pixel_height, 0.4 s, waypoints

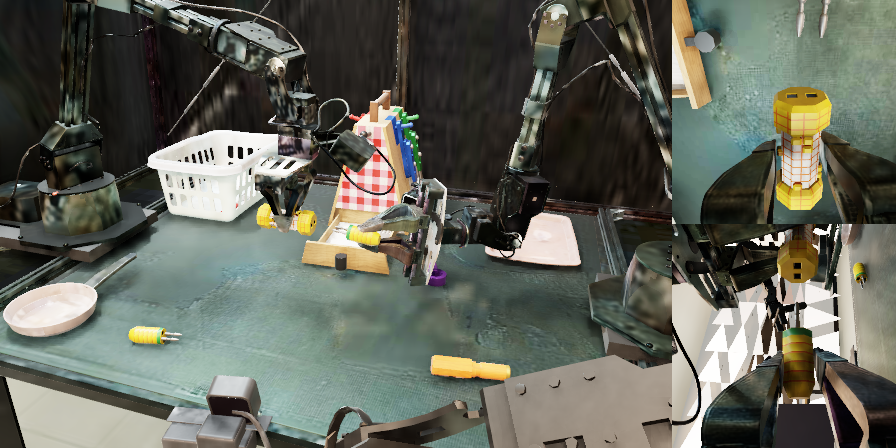R 42 315 686, -97 -9 -23, -10 99 3, 19. L -68 305 729, 0 100 3, -28 3 -96, 26. Camera 432, 0 40 92, 100 0 0

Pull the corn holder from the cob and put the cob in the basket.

R367236117500500500481 L251165157498474499474
